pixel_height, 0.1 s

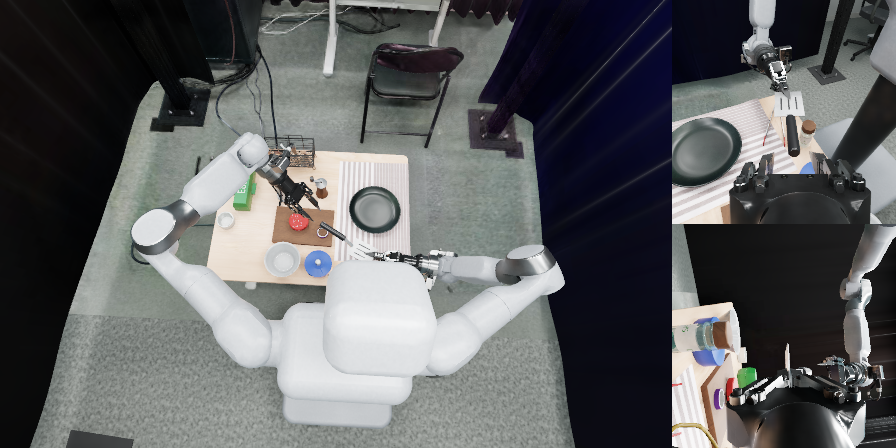R 118 1184 335, -98 -7 18, 8 -99 6, 2. L -62 1086 445, 60 69 -40, -47 -9 -88, 45. Camera 1351, 1 94 35, 100 -1 0

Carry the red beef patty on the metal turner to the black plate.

R367254167500500500498 L317216260500500500501
